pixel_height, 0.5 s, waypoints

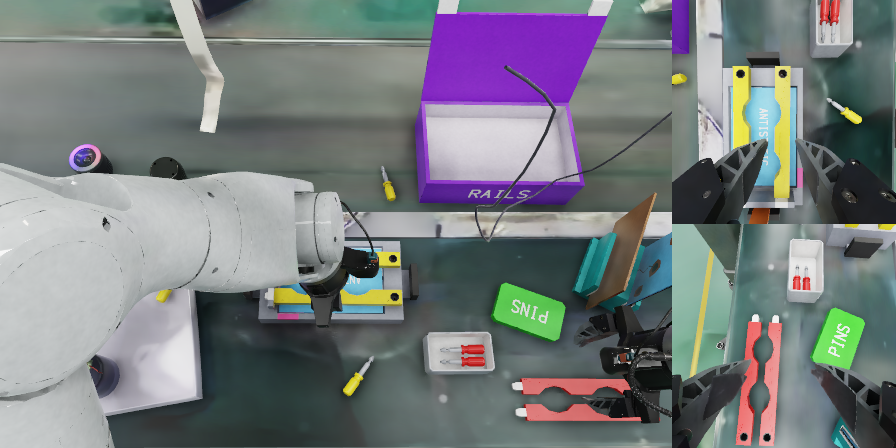R 377 776 89, -34 94 1, -2 -2 100, 78. L 2 765 209, 18 98 0, -1 1 -100, 33. Camera 859, 1 92 38, 100 -1 0

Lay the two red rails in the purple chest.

R608397059499502501501 L334289094500500500499
